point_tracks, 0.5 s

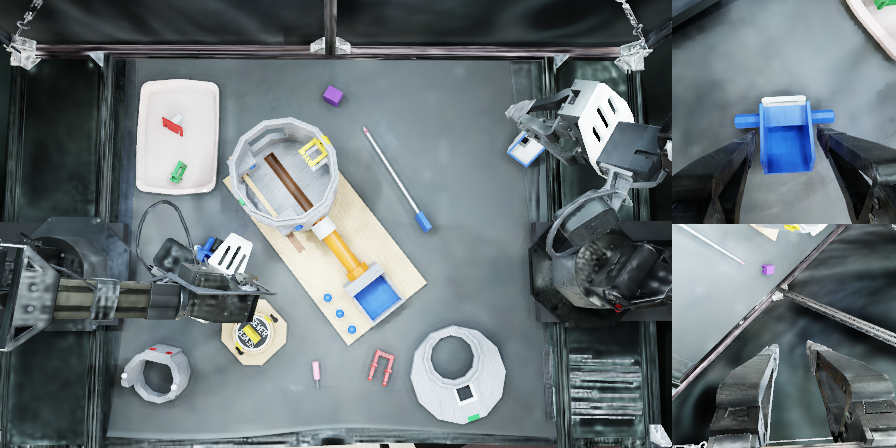R 216 -122 515, -59 -31 74, -67 -33 -67, 24. L -235 73 809, -50 -20 84, 49 -87 9, 52. Camera 846, 2 -10 -99
0: (634.6, 136.6, 0.425)
1: (529.2, 128.3, 0.529)
2: (514.5, 110.0, 0.500)
10: (226.4, 284.7, 0.708)
11: (217.5, 246.9, 0.812)
12: (197.1, 281.5, 0.806)

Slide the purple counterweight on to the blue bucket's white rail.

0: (634.7, 136.6, 0.426)
1: (529.4, 128.5, 0.530)
2: (514.3, 109.7, 0.500)
10: (225.9, 285.3, 0.706)
11: (217.5, 246.7, 0.810)
12: (196.2, 282.7, 0.804)
